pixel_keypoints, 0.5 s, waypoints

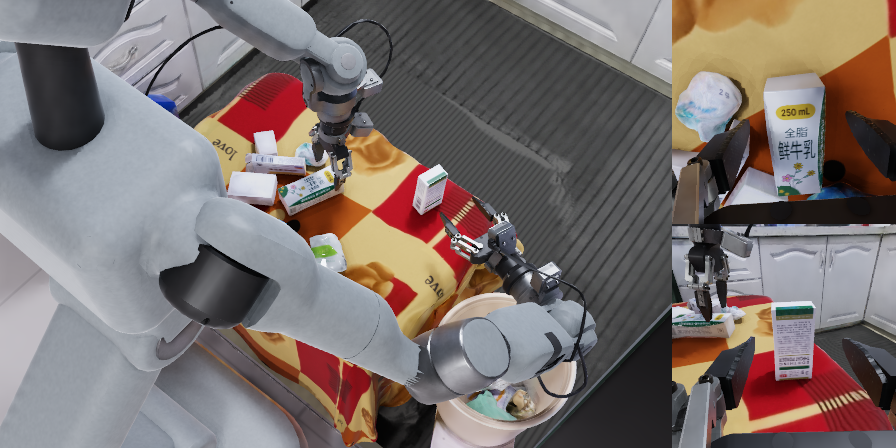R 228 -29 1393, -49 -68 54, 87 -42 26, 72. L -18 -100 1492, -9 56 83, 48 75 -45, 74. Camera 1810, 0 -51 -86

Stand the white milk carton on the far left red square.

R661544500600493499643460500 L495382515499463515479416513
